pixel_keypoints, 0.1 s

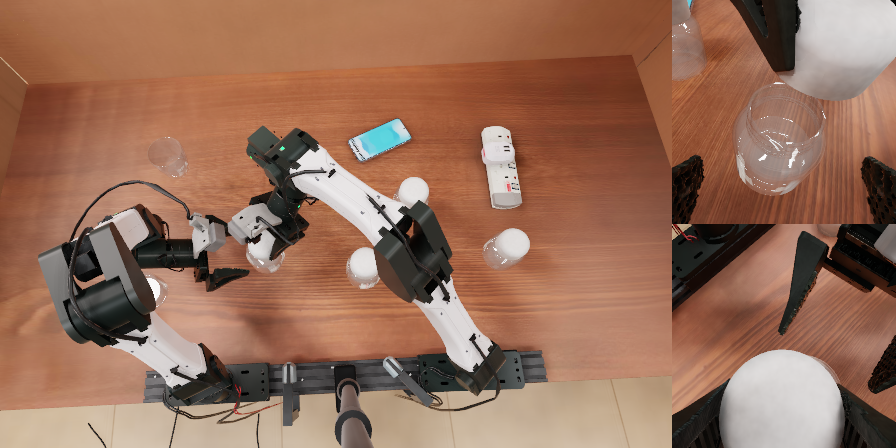R -139 39 833, -43 71 56, -71 -65 27, 60. L -199 58 884, 89 1 45, 22 86 -47, 90. Camera 930, -1 -33 -94

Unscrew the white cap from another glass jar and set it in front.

R444517458433596475419553486 L330498470394549476391477486
